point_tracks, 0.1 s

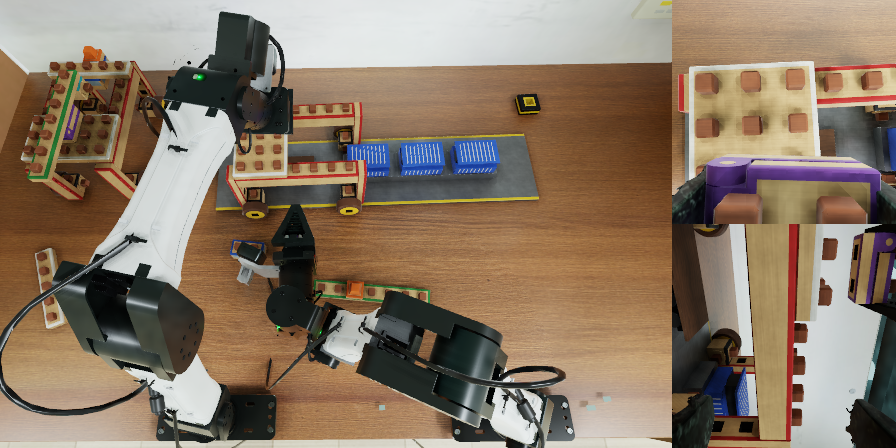R -69 -8 705, -3 -93 37, 0 -37 -93, 65. L -118 -185 679, 4 -20 98, 100 2 -4, 63. Camera 785, -1 -36 -93
0: (296.0, 287.4, 0.661)
1: (298.7, 228.4, 0.745)
2: (294.0, 209.8, 0.666)
10: (247.5, 108.3, 0.562)
11: (290.5, 114.6, 0.678)
12: (241.6, 114.1, 0.681)

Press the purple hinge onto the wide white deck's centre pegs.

10: (248.8, 116.3, 0.576)
11: (275.8, 121.6, 0.694)
12: (251.6, 122.5, 0.694)
